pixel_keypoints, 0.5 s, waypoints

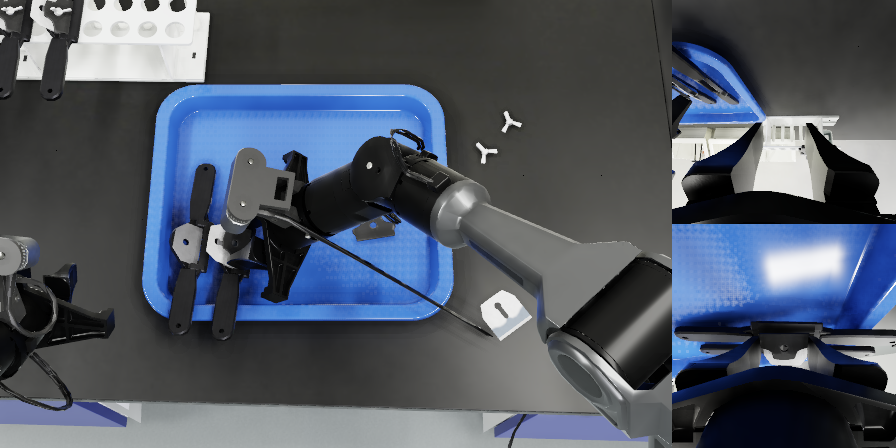R -98 18 852, -68 27 68, -11 88 -46, 42. L -279 48 760, 9 -43 90, -99 -9 5, 38. Camera 846, 0 -35 -94

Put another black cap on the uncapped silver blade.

R480469483405481478397553478 L153681500180571500243579500
